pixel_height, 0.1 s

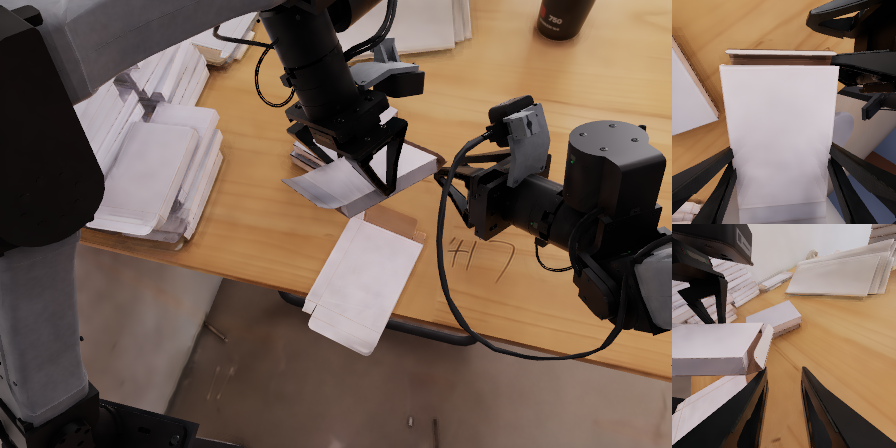R 93 480 316, -62 37 69, 78 26 57, 36. L -17 443 298, 27 90 -34, 61 -43 -66, 86. Camera 558, -9 88 46, 100 10 0

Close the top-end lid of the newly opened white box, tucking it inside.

R457166084500500498501 L361171115500500500497
